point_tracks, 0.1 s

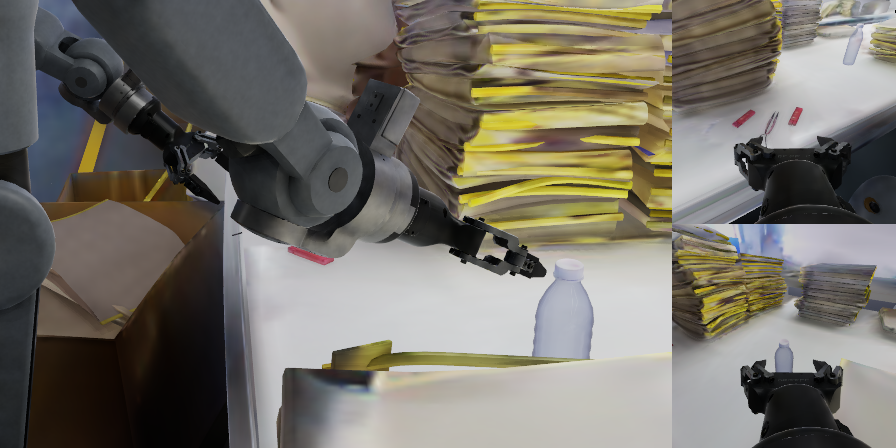R 164 31 933, 68 27 68, 62 29 -73, 89. L -162 -52 1527, 77 64 1, -31 39 -87, 102. Camera 603, 0 -93 -37
0: (429.9, 222.4, 0.851)
1: (466.1, 238.7, 0.973)
2: (550.5, 274.5, 0.894)
10: (174.6, 141.7, 1.526)
11: (217.1, 205.1, 1.474)
12: (248.3, 177.4, 1.580)

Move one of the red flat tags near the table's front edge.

0: (429.8, 222.7, 0.851)
1: (465.8, 238.8, 0.973)
2: (551.0, 274.9, 0.893)
10: (205.5, 136.0, 1.535)
11: (231.8, 206.3, 1.478)
12: (275.5, 181.1, 1.575)
